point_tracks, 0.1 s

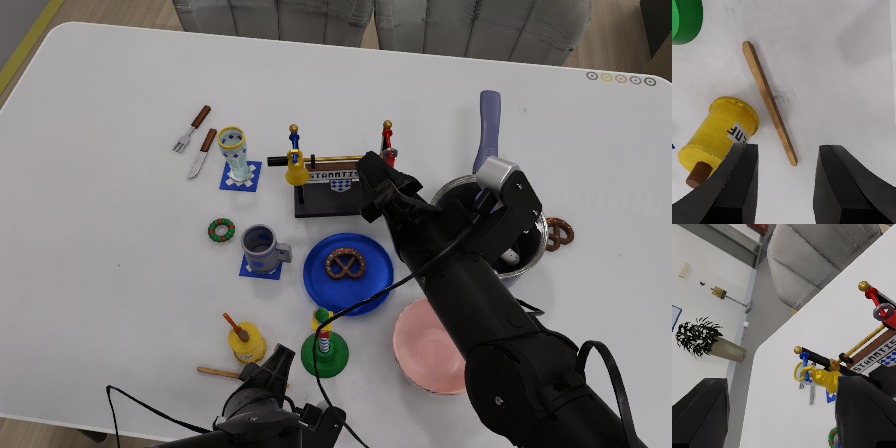R 52 -38 488, -36 -66 66, 55 42 72, 50. L -108 209 599, -24 12 96, -47 85 -23, 26. Camera 698, 0 -50 -87
0: (452.6, 274.3, 0.409)
1: (371.8, 166.8, 0.463)
2: (405.7, 201.3, 0.514)
10: (254.8, 424.3, 0.483)
11: (236.7, 415.8, 0.594)
12: (256.0, 380.4, 0.604)

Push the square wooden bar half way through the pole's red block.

0: (452.5, 274.3, 0.409)
1: (371.7, 166.9, 0.463)
2: (405.5, 201.2, 0.514)
10: (240.9, 421.4, 0.491)
11: (223.8, 426.7, 0.596)
12: (236.4, 387.7, 0.610)
